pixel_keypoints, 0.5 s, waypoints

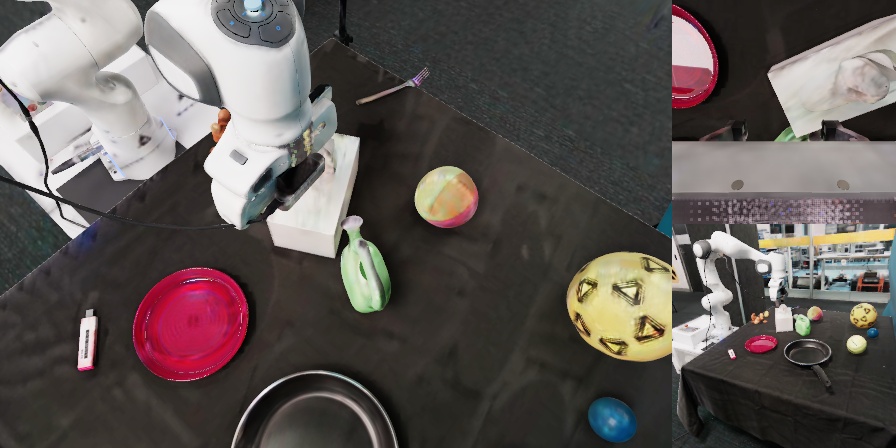R -72 -53 606, -2 44 90, 60 -71 37, 70. Camera 716, -1 -46 -89

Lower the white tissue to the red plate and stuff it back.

R467297566464412558480361548
